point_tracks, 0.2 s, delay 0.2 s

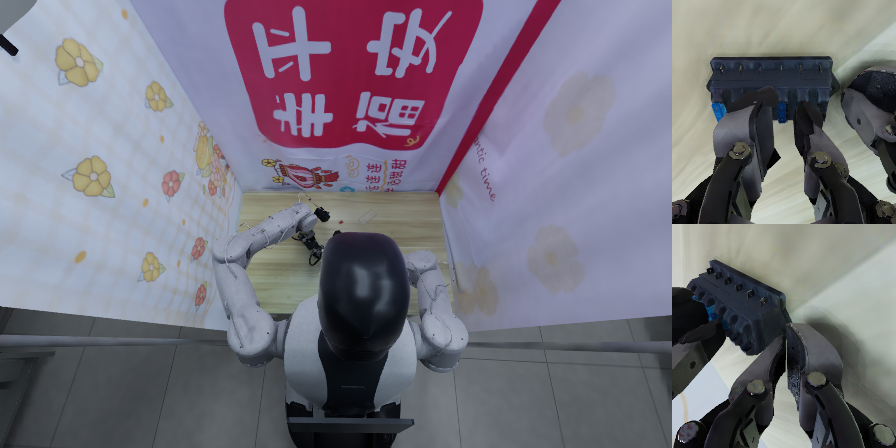R -95 116 1345, -45 -22 87, 48 76 44, 0. L -126 64 1332, 1 38 93, 66 69 -29, 11. Camera 1303, -1 -38 -92
0: (326.4, 257.1, 1.241)
1: (314.5, 247.4, 1.340)
2: (316.7, 250.4, 1.349)
10: (306.0, 228.4, 1.221)
11: (310.9, 240.2, 1.327)
12: (306.7, 235.5, 1.336)

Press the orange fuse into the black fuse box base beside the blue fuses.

0: (339.6, 252.5, 1.200)
1: (327.5, 244.7, 1.305)
2: (330.4, 247.3, 1.313)
10: (304.1, 222.7, 1.189)
11: (315.5, 229.9, 1.299)
12: (310.9, 226.8, 1.307)
